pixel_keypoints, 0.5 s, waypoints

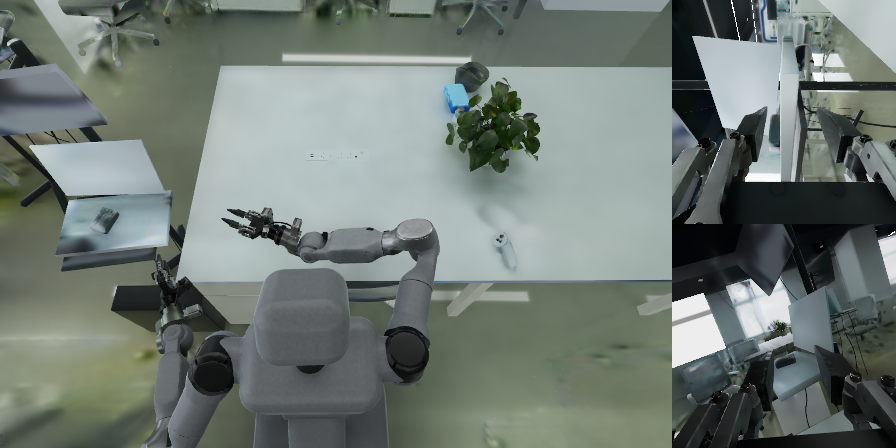R -353 -29 1212, -93 -35 -6, 23 -71 67, 41. L -613 127 1311, -37 -82 44, -1 48 88, 49. Camera 1325, 1 -48 -88

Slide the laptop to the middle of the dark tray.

R427506500387499497397476503 L333602498332562501323550494
